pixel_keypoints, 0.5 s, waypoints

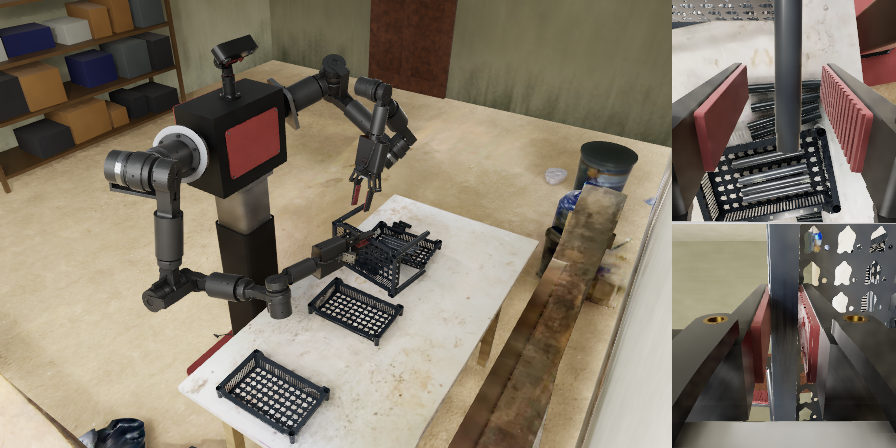R 98 41 1557, 70 -30 65, -8 87 49, 15. L 80 -63 1676, -18 90 39, -71 -39 58, 45. Camera 1165, 0 -83 -56

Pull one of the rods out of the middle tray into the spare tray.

R505540501532516503532524499 L532422502520471496527476508
